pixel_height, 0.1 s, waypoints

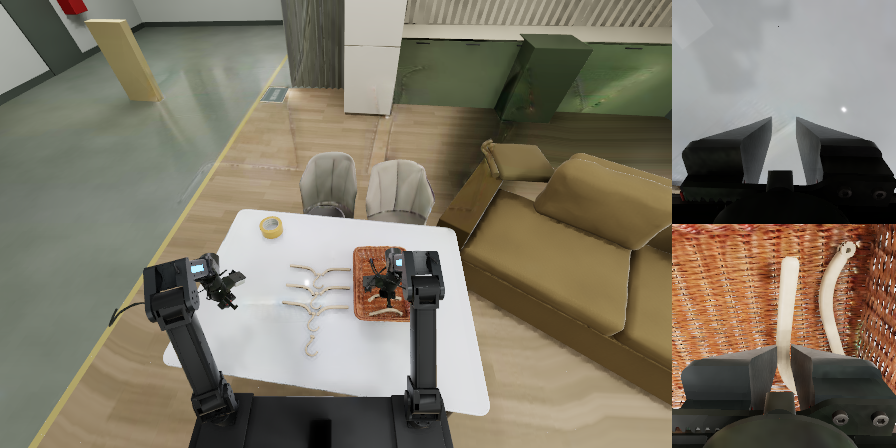R 177 996 493, -14 99 1, -12 -1 -99, 11. L -422 933 431, 0 100 -2, -78 1 63, 21. Camera 1052, -1 75 66, 100 1 0

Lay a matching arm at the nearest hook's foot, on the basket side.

R381294086499500499489 L226304119500499501501
